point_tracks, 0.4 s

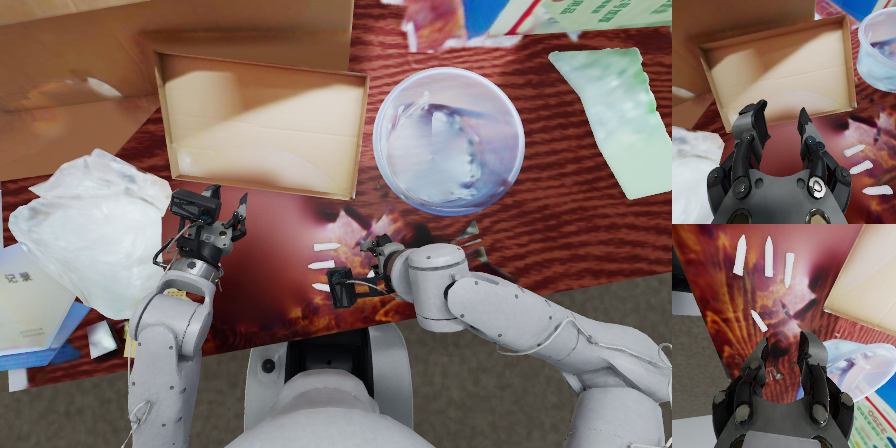R 77 65 682, -26 -7 96, -22 -97 -13, 39. L -198 -54 635, 21 -84 49, 96 28 8, 38. Camera 850, 1 -10 -99
0: (400.1, 267.1, 0.567)
1: (376.6, 269.6, 0.686)
2: (370.7, 242.1, 0.679)
10: (206.6, 251.6, 0.576)
11: (246.9, 200.2, 0.637)
12: (216.8, 191.3, 0.633)

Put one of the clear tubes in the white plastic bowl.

0: (384.3, 275.8, 0.636)
1: (383.4, 283.1, 0.754)
2: (367.9, 262.6, 0.757)
10: (214.4, 260.2, 0.590)
11: (255.1, 208.6, 0.645)
12: (226.0, 198.4, 0.640)
